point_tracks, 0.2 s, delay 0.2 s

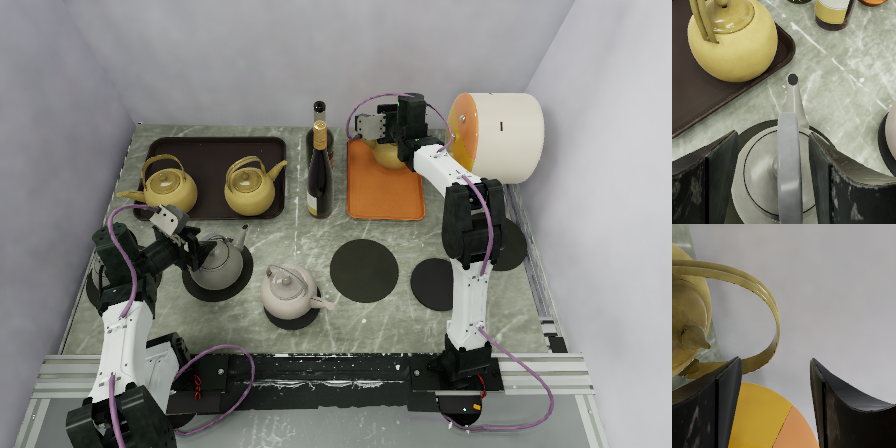R 181 -296 1063, -14 -56 82, -4 -82 -57, 47. L -292 28 877, 56 -53 63, 81 52 -28, 49. Camera 925, 3 -52 -85
0: (417.1, 130.0, 0.964)
1: (402.6, 126.0, 1.082)
2: (404.0, 101.4, 1.044)
10: (158.1, 269.2, 0.801)
11: (215.2, 245.0, 0.867)
12: (193.1, 228.5, 0.886)

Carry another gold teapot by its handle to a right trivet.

0: (417.8, 129.6, 0.963)
1: (403.2, 125.9, 1.080)
2: (404.4, 101.1, 1.042)
10: (154.6, 265.1, 0.783)
11: (213.4, 241.3, 0.850)
12: (190.7, 224.9, 0.871)
